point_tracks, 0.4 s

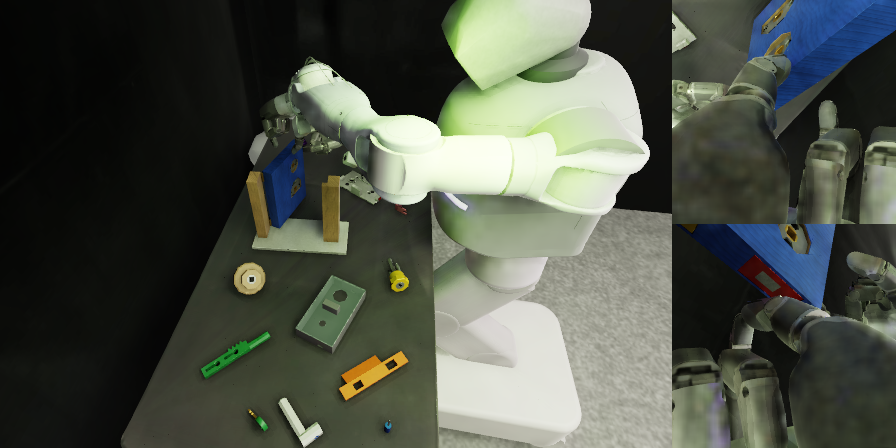R -100 -221 1135, -75 59 -30, 64 55 -54, 0, tips -43 -89 189, -42 -92 190, -29 -73 101, -9 -76 96, 11 -84 87. L -135 -200 1015, -14 77 62, -90 -36 24, 42, tips -48 71 197, -47 122 197, -23 80 98, -2 81 92, 15 86 84. Camera 826, 0 -70 -72
0: (332.9, 127.0, 1.171)
1: (299.7, 146.6, 1.141)
2: (303.8, 149.6, 1.130)
3: (-0.043, -0.089, 0.189)
4: (-0.042, -0.092, 0.190)
5: (-0.029, -0.073, 0.101)
6: (-0.009, -0.076, 0.096)
7: (0.011, -0.084, 0.087)
10: (287.0, 103.1, 0.940)
11: (273.8, 143.7, 1.022)
12: (294.5, 151.1, 1.008)
13: (-0.048, 0.071, 0.197)
14: (-0.047, 0.122, 0.197)
15: (-0.023, 0.080, 0.098)
16: (-0.002, 0.081, 0.092)
17: (0.015, 0.086, 0.084)

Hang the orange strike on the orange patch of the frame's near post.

0: (335.2, 123.8, 1.181)
1: (299.3, 140.8, 1.159)
2: (309.5, 148.2, 1.132)
3: (-0.051, -0.072, 0.199)
4: (-0.047, -0.106, 0.197)
10: (289.0, 100.5, 0.926)
11: (274.9, 141.4, 1.009)
12: (296.5, 149.5, 0.994)
